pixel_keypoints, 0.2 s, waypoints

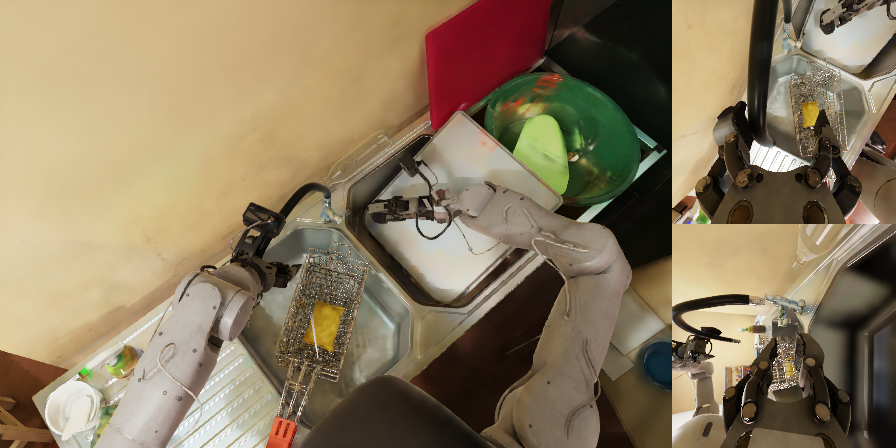R 86 -33 1192, -96 3 28, 28 17 95, 24. L -117 67 968, 25 -22 94, 92 37 -16, 86. Camera 1305, 0 -40 -91

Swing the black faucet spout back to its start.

R586476500534477503538481497 L433597492482581493430549493
